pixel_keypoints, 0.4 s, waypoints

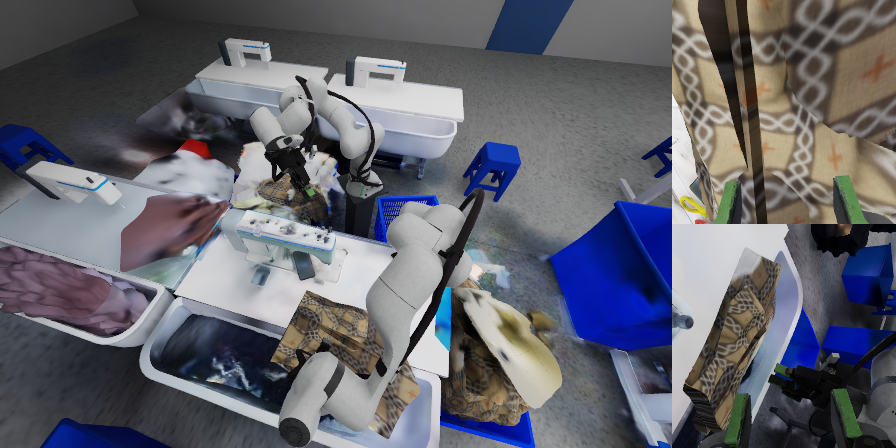R -96 -103 880, 53 85 4, 33 -16 -93, 50. L -49 427 841, 11 0 99, -44 90 5, 55. Camera 1078, 0 -60 -80

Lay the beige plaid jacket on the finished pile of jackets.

R455415500471462505476452494 L474729516476713514486681514
